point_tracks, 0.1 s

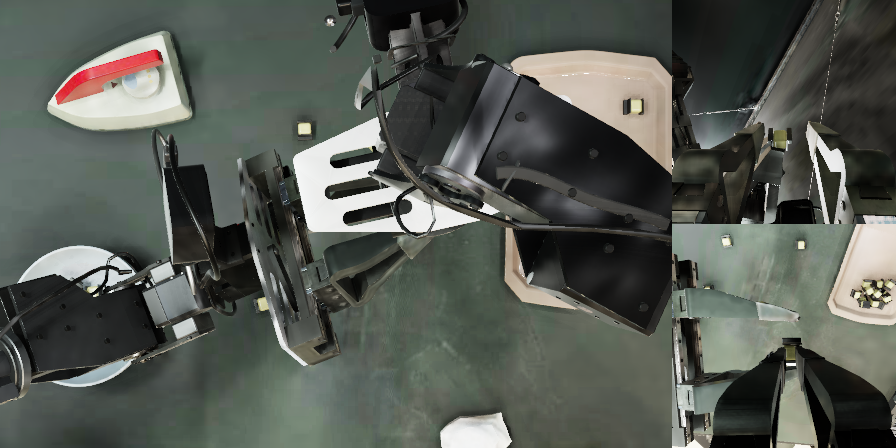R 57 -19 594, 0 7 100, 98 -22 1, 12. L 53 -14 617, 89 -38 -25, -21 -82 53, 42. Camera 861, 0 -7 -100
0: (448.7, 169.4, 0.474)
1: (401.1, 198.6, 0.594)
2: (450.7, 187.7, 0.594)
10: (257.2, 270.3, 0.646)
11: (405.3, 164.7, 0.633)
12: (429.3, 241.9, 0.600)

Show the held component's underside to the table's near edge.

0: (448.6, 169.7, 0.474)
1: (410.3, 196.8, 0.594)
2: (441.3, 189.9, 0.594)
10: (257.5, 270.0, 0.645)
11: (406.0, 164.1, 0.630)
12: (429.7, 241.7, 0.598)
